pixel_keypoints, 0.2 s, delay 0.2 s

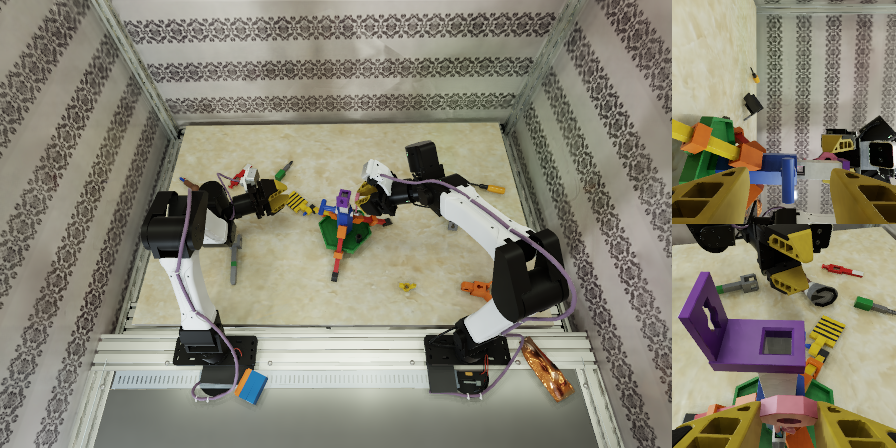R 64 -63 907, -84 9 54, 22 -85 48, 27. L -143 -80 996, 95 -29 14, -2 -49 -87, 43. Camera 966, -2 -49 -87

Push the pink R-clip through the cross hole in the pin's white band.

R573453502526467510528457495 L404475500446445496449466503
